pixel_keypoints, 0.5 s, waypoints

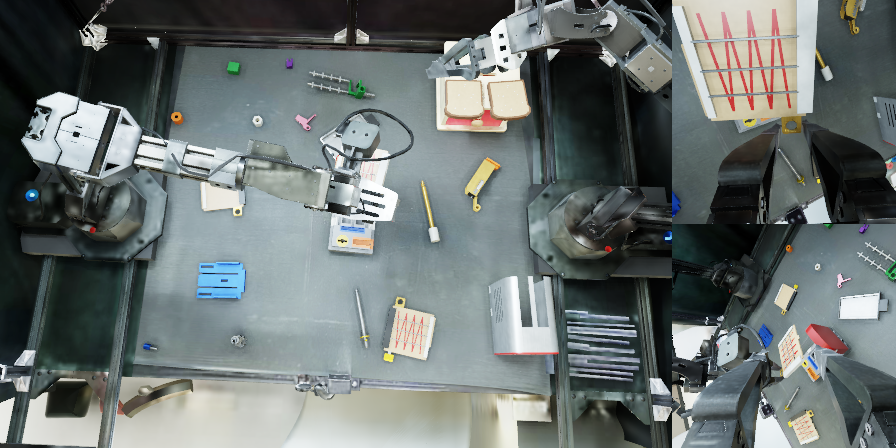R 151 -226 749, -82 8 57, 52 -32 79, 40. L 50 -28 874, 34 4 94, 91 25 -34, 18. Camera 1035, -1 -26 -97

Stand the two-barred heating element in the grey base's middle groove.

R642223545556247539570248534 L493354455534354450524351447
